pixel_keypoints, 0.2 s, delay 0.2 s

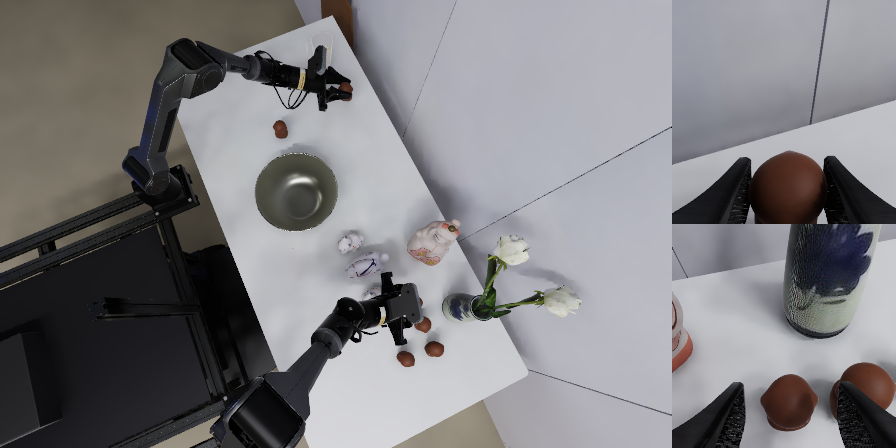R 183 190 836, 75 2 66, 18 96 -23, 48. L 29 -383 995, 94 6 34, 3 96 -26, 36. Camera 953, 0 -23 -97

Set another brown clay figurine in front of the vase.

R541638445574597443581637453 L474296480515315482515306472
